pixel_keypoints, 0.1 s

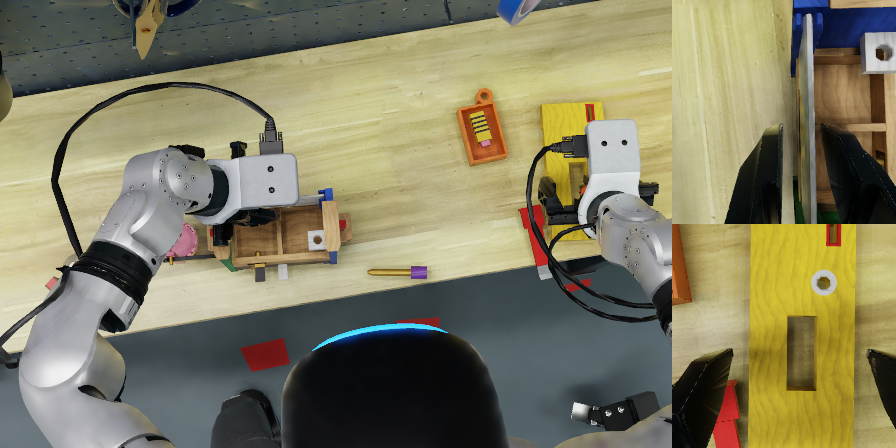R 273 -46 1014, -2 -35 94, 100 -5 1, 78. L -68 -23 967, 52 9 85, 7 99 -14, 22. Camera 1029, 0 -17 -99

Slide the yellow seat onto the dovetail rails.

R780489498701436498793431498 L363447500437500500435436500
